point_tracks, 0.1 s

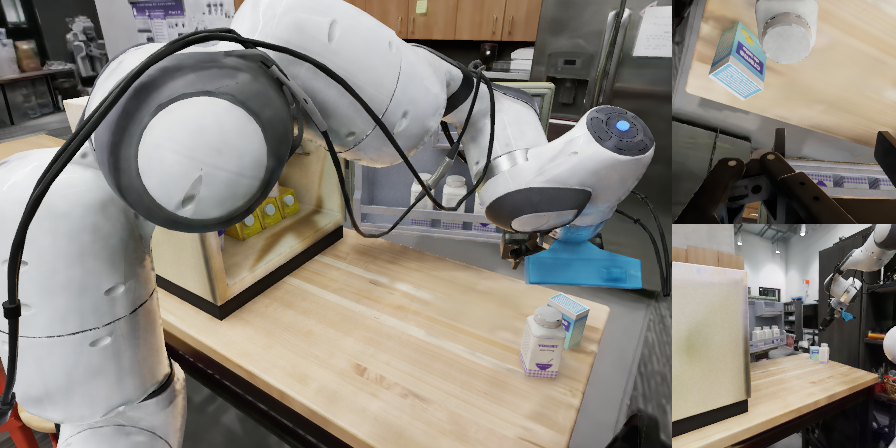R 340 69 742, 13 49 86, -98 -5 18, 66. Camera 622, -4 -90 -44
0: (557.7, 230.9, 0.639)
1: (563.7, 266.2, 0.734)
2: (509.6, 262.8, 0.750)

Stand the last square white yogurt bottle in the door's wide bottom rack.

0: (576.3, 247.3, 0.603)
1: (578.7, 280.4, 0.701)
2: (522.0, 277.4, 0.715)
